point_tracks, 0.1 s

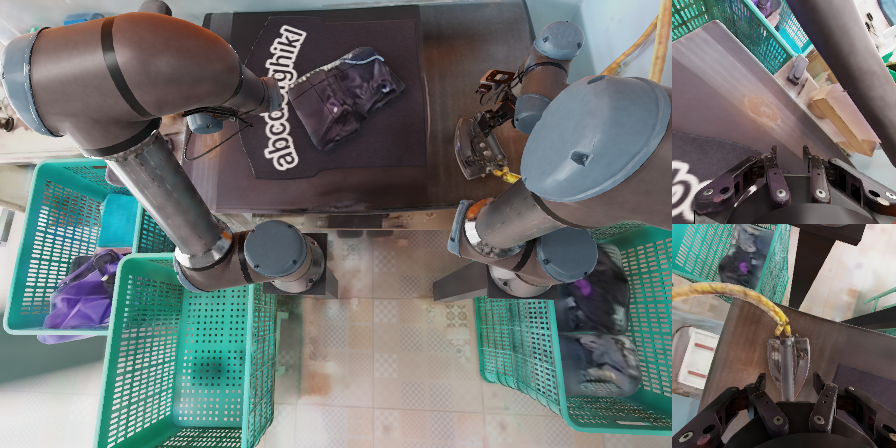R 432 -252 942, 8 26 96, -96 29 0, 76. L -382 -369 1076, -21 -1 98, -62 -77 -14, 44. Camera 1036, -8 -26 -96
0: (518.2, 101.8, 0.827)
1: (516.7, 123.2, 0.942)
2: (482.2, 133.8, 0.942)
10: (203.3, 87.2, 0.958)
11: (202.2, 92.9, 1.071)
12: (216.4, 110.4, 1.080)

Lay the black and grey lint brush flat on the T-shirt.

0: (518.2, 101.9, 0.827)
1: (516.8, 123.2, 0.942)
2: (482.1, 133.8, 0.942)
10: (187.9, 104.9, 1.020)
11: (182.0, 112.5, 1.126)
12: (189.3, 131.4, 1.127)
